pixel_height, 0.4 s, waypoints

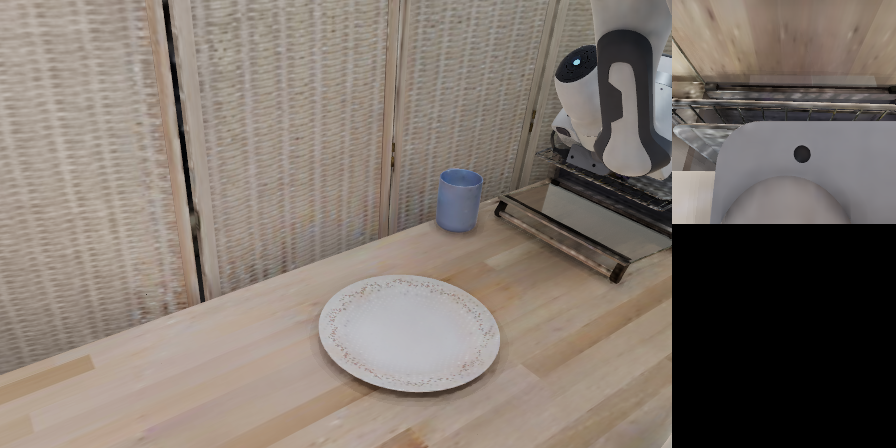R 530 431 956, 57 74 35, -53 1 85, 0. Camera 566, 0 50 87, 100 -1 0

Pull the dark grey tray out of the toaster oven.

R598184129486499525500
